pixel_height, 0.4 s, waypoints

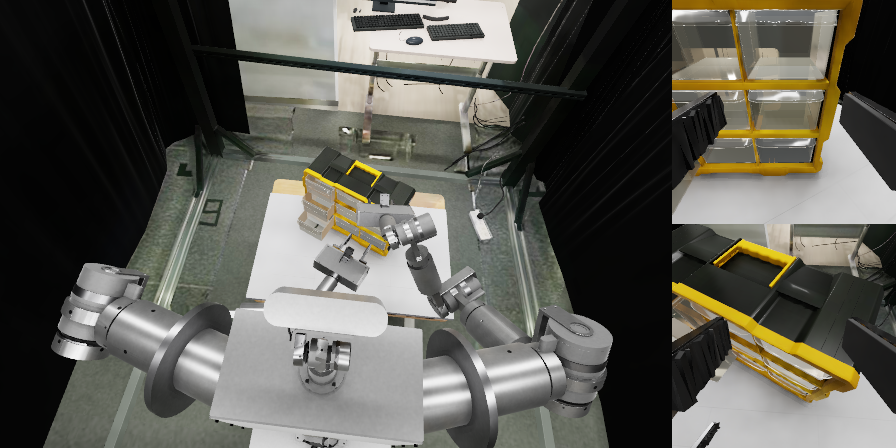R 173 1010 691, 3 62 79, 100 0 -4, 69. L 111 1147 617, 52 17 84, 85 0 -52, 70. Camera 1394, 2 86 52, 100 -3 0

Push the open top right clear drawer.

done
